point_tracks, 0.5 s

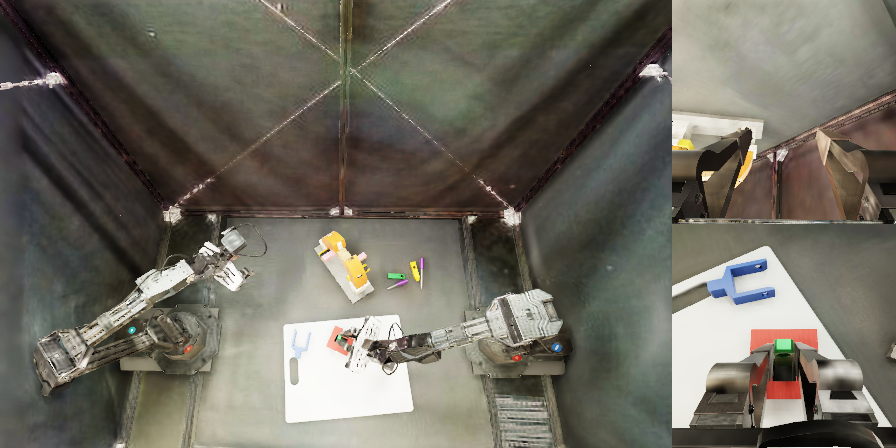R 17 328 1134, -58 10 81, 42 -82 39, 16. L -266 116 1138, 42 0 91, -70 -64 32, 56. Camera 1247, 0 -44 -90
0: (368.9, 345.2, 1.036)
1: (339.2, 344.7, 1.126)
2: (344.4, 333.0, 1.141)
10: (214.2, 268.9, 1.029)
11: (235.1, 255.5, 1.150)
12: (251.6, 273.5, 1.126)

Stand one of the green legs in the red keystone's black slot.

0: (365.7, 344.4, 1.046)
1: (336.7, 342.7, 1.137)
2: (340.9, 333.2, 1.148)
10: (214.1, 268.9, 1.029)
11: (234.9, 255.4, 1.151)
12: (251.7, 273.7, 1.126)
